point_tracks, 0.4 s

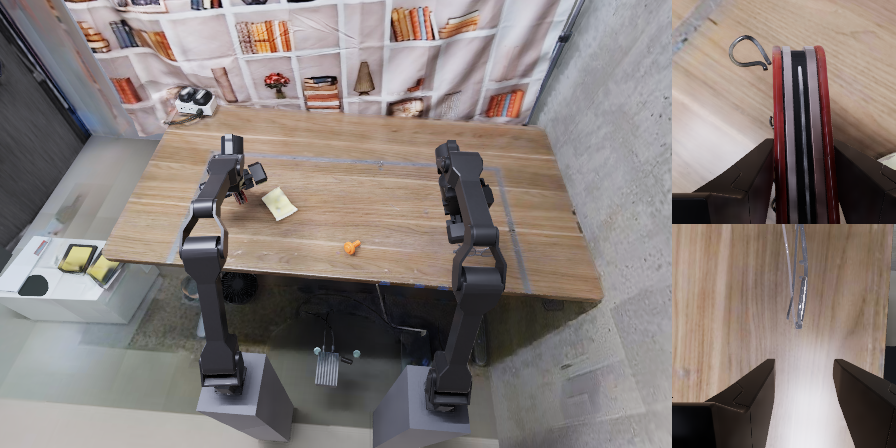R 323 -6 949, 35 48 80, -1 86 -51, 30. L -311 -112 1105, -24 8 97, 88 -40 25, 24. Camera 945, 1 -57 -82
0: (454.0, 197.2, 0.853)
1: (456.6, 213.7, 0.962)
2: (459.6, 229.9, 0.936)
10: (233.6, 179.9, 0.989)
11: (241.7, 185.0, 1.111)
12: (228.2, 190.3, 1.100)

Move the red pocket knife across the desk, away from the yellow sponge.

0: (454.0, 197.1, 0.853)
1: (456.7, 213.7, 0.962)
2: (459.7, 229.9, 0.936)
10: (216.9, 181.9, 1.037)
11: (221.8, 187.9, 1.155)
12: (213.1, 192.1, 1.146)
